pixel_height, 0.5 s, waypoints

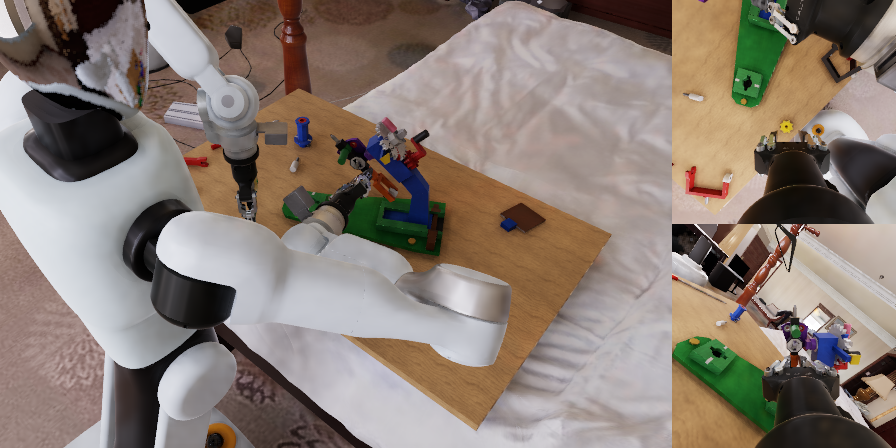R 69 757 937, 42 12 90, 66 -72 -21, 20. L -177 822 851, 2 100 -1, 8 -1 -100, 50. Camera 1003, 0 70 72, 100 0 0

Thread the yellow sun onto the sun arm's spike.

R367173246500500500480 L252223176501500501501
